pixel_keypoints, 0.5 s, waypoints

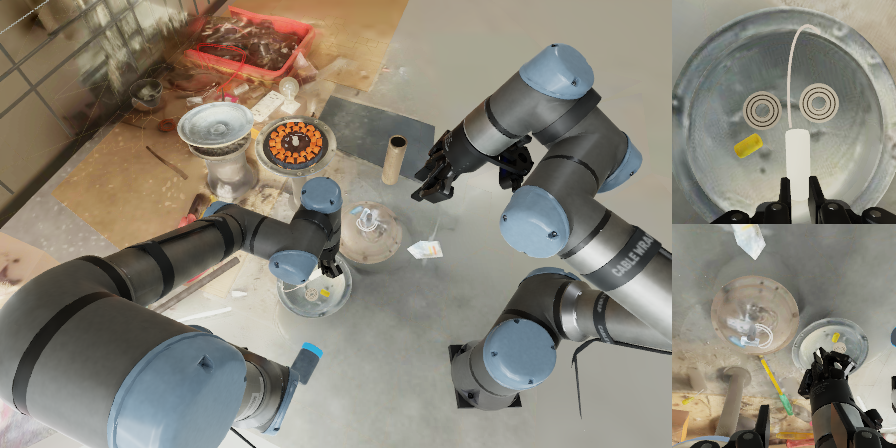R 157 -71 759, -40 38 83, -25 83 -50, 45. L -30 108 1001, -1 52 85, -51 -74 45, 15. Camera 973, 1 -52 -85

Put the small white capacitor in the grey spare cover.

R626393500586426498581462502 L490539524486561524495584519
